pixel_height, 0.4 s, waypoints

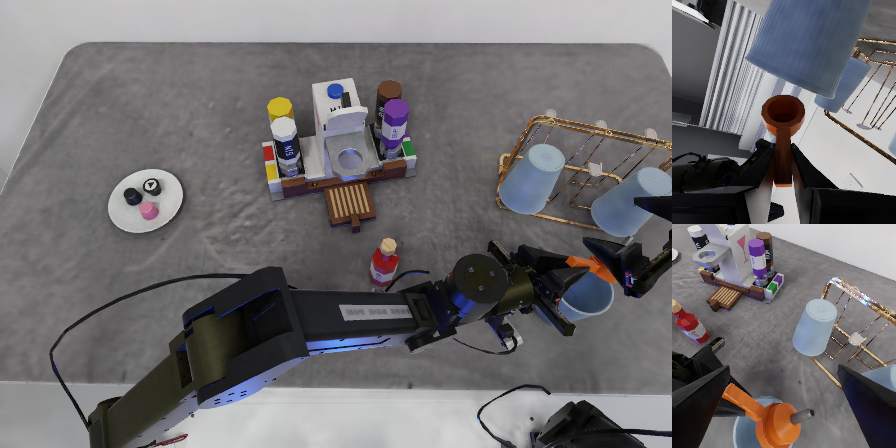R 358 502 256, -45 61 65, 82 0 57, 94. L 320 559 218, 96 5 29, -28 42 87, 14. Camera 726, -1 89 46, 100 1 0

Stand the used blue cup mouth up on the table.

R619224224500500500501 L575268166500500500486
